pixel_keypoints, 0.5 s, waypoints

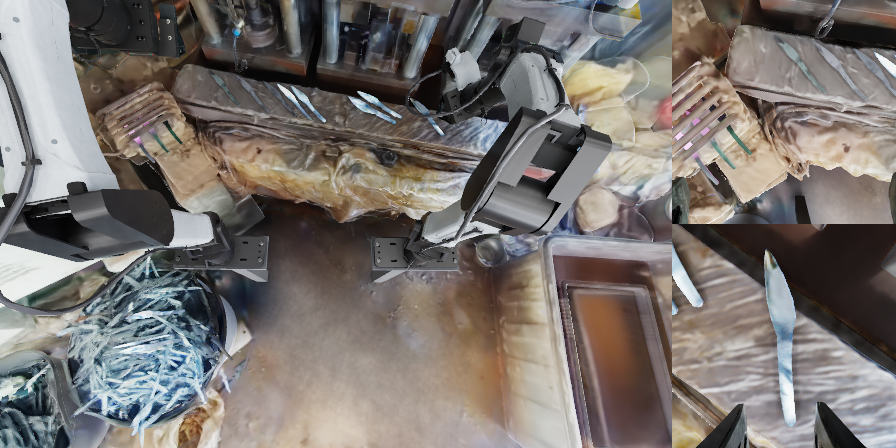R 260 -266 694, -22 -12 97, 89 -42 15, 34. L -301 -286 472, -6 -23 97, 100 0 7, 98. Camera 1216, 5 -28 -96

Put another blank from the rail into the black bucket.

R625327613588349596604339593 L257180500
